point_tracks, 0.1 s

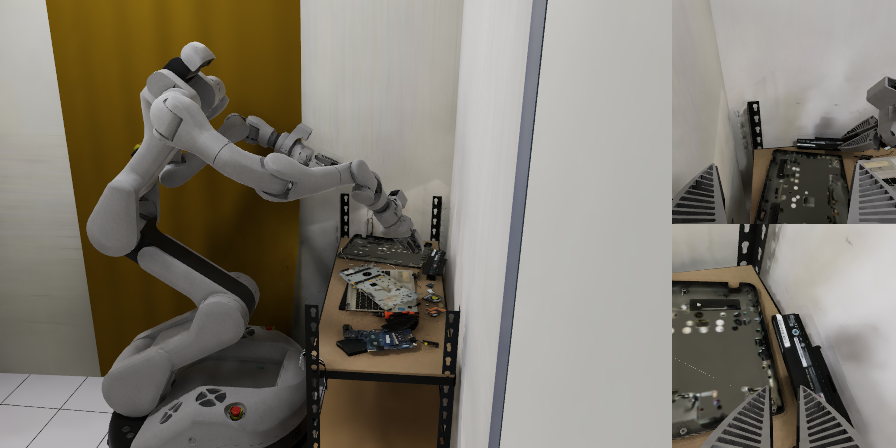R 258 81 2042, 51 57 64, 80 -6 -59, 23. L 14 -176 2182, 89 45 -3, -21 34 -92, 118. Camera 845, 0 -94 -34
0: (399.6, 228.3, 1.965)
1: (410.5, 249.6, 2.055)
2: (422.4, 249.1, 2.029)
10: (309.1, 157.2, 2.186)
11: (336.1, 178.4, 2.118)
12: (344.1, 167.6, 2.245)

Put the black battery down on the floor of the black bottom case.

0: (401.2, 230.3, 1.959)
1: (410.1, 251.5, 2.053)
2: (425.0, 250.9, 2.022)
10: (309.1, 157.2, 2.185)
11: (336.0, 178.4, 2.117)
12: (344.2, 167.5, 2.246)
